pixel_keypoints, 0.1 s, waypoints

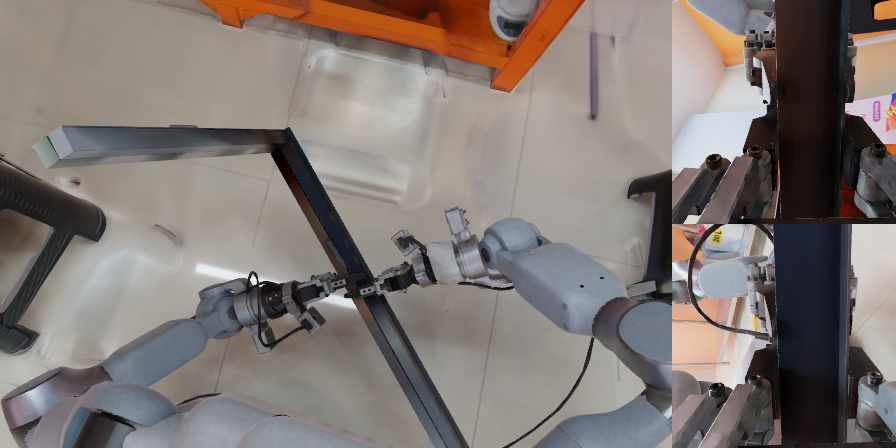R 29 125 1182, -90 31 30, 27 -12 95, 29. L 45 92 1173, 91 -29 -30, 27 -11 95, 29. Camera 1551, 6 -22 -97

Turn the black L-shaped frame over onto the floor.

R577575502515604514518601490 L466602500531568520518584478
